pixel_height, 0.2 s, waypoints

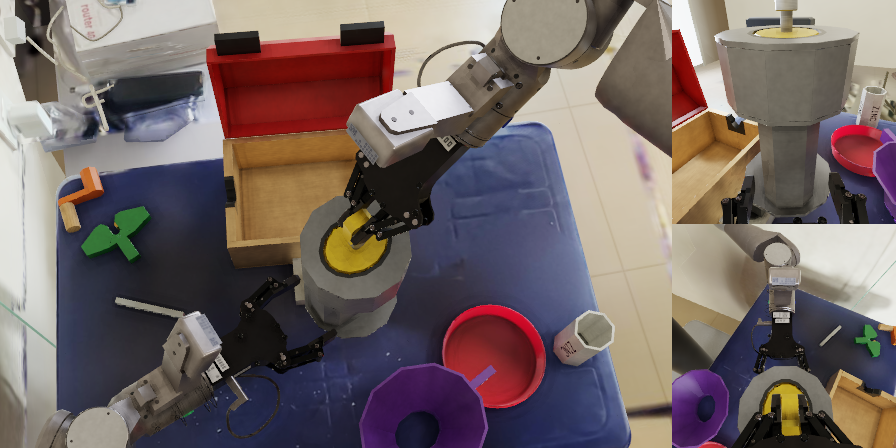R 19 683 262, -59 70 -40, -57 -1 82, 14. L -32 860 227, 82 15 55, 56 -1 -83, 69. Camera 988, 0 93 36, 100 0 0

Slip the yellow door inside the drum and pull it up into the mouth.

R356226305500500500486 L300310124499493500501
